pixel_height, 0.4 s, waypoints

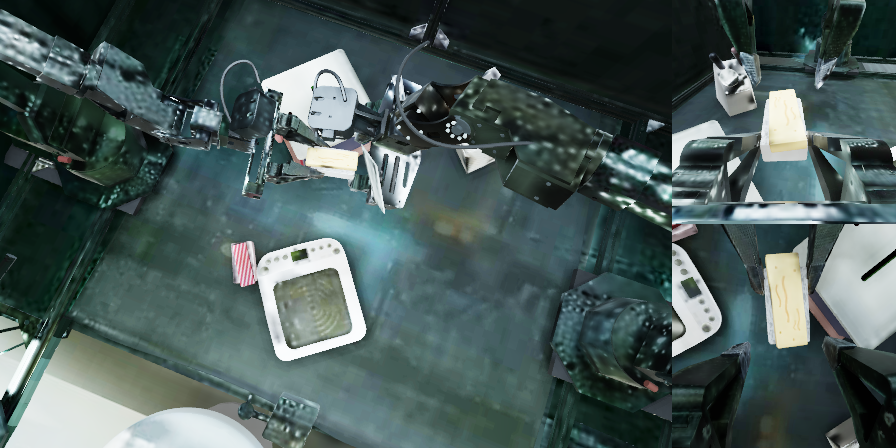R 40 501 186, -41 91 12, 18 -5 98, 51. L -21 535 201, 95 28 -16, -17 1 -99, 34. Camera 689, 1 98 19, 100 -1 0

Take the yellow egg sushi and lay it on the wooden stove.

R316199180484539499501 L300116156500480496483
